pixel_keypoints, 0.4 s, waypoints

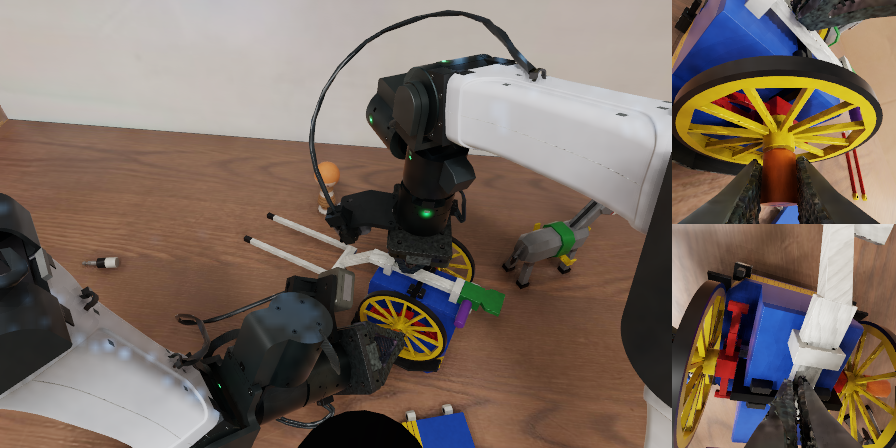R 94 50 562, -1 66 75, 14 -74 66, 0. L 62 142 530, 75 -8 66, 62 -28 -74, 18. Camera 567, 3 -70 -71

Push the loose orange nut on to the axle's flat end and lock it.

R586485511572599496573580499 L466734502554694508537696500
